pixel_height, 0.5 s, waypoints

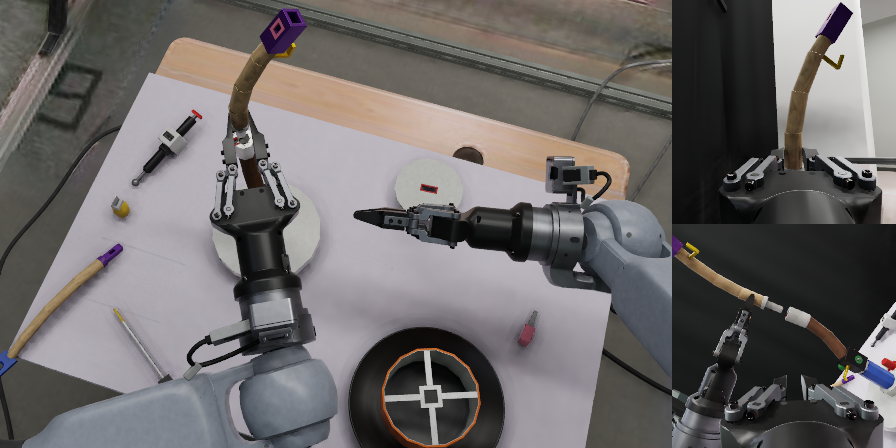R 32 752 329, -99 3 13, 9 86 51, 16. L -102 646 392, -18 -18 97, 98 5 19, 20. Camera 983, 0 92 39, 100 0 0

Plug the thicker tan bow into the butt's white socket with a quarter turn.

R364215231500500500501 L242125329500503499480
